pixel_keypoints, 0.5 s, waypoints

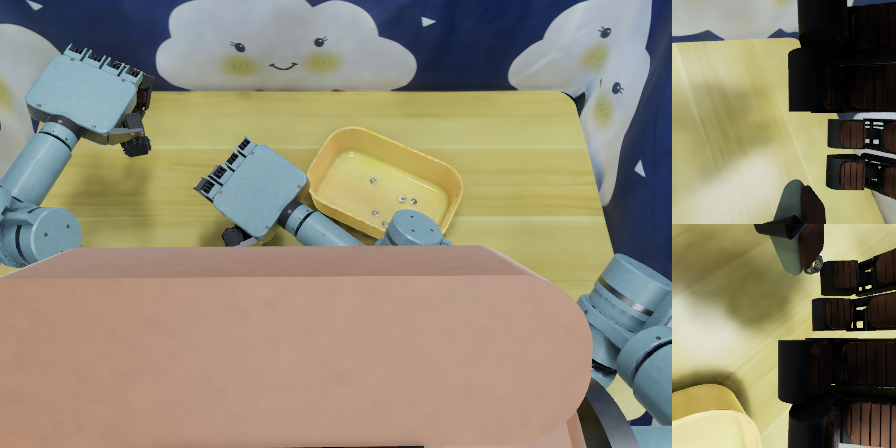R -152 -16 846, -2 33 95, 47 84 -28, 8, tips -70 -82 99, -71 -103 107, -45 -105 99, -14 -82 62, 5 -92 53. L -300 -147 825, -17 42 89, -10 -91 41, 18, tips -72 83 100, -69 107 104, -47 120 105, -12 82 60, 8 91 52. Camera 846, 1 -44 -90

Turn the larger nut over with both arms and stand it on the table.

R371481521390498521398517525t499500500i500500500m500500500r500500500l500500500 L284271500299333501297369499t500500500i500500500m500500500r500500501l500500501
